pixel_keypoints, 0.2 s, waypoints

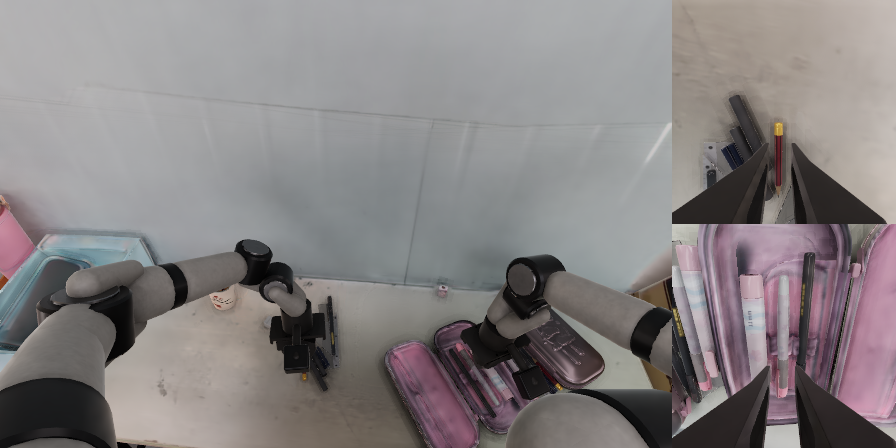R 279 259 763, 1 71 70, -93 27 -26, 19. L -68 271 792, 4 91 42, -100 7 -4, 17. Camera 792, -2 -71 -70

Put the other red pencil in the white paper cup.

R663654500 L462637512456711511477709511
